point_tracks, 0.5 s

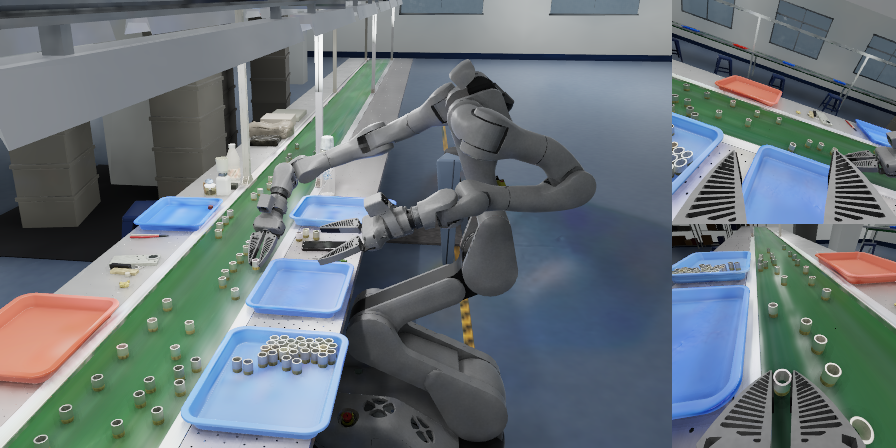R -252 118 1990, -24 84 -49, -95 -11 29, 23. L -34 54 1655, -93 28 25, 2 -62 79, 118. Camera 819, 0 -94 -34
0: (267.3, 229.4, 2.049)
1: (262.3, 262.3, 1.984)
2: (249.9, 260.6, 1.996)
10: (366.0, 231.9, 1.626)
11: (324.0, 228.3, 1.710)
12: (322.1, 262.3, 1.601)

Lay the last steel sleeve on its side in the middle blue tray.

0: (266.3, 219.2, 2.039)
1: (260.2, 251.8, 1.975)
2: (249.1, 250.3, 1.986)
